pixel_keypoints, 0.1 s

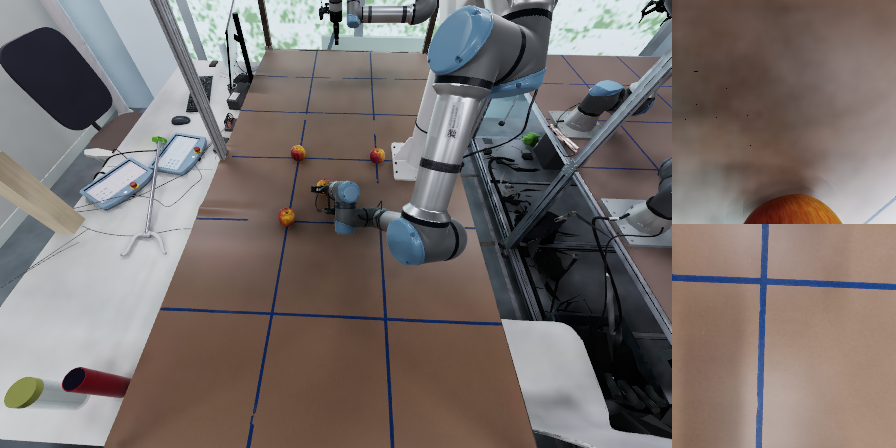R 5 -1136 1773, 4 54 84, 0 -84 54, 88. L -52 -158 1300, -33 -14 93, -94 0 -33, 87. Camera 1006, 0 -58 -82

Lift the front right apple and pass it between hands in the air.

L497450499482448505496448494
